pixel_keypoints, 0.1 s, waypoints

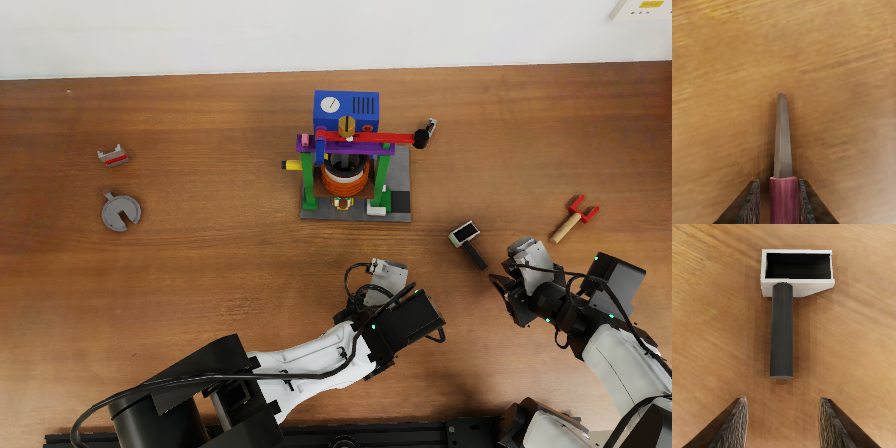R 293 90 761, -37 -30 88, 85 -48 20, 34. L 72 145 773, 11 -12 99, 97 23 -8, 21. Camera 787, 1 -37 -93

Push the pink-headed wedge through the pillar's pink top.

R721623500651589499678564501 L539658499546624500535620498
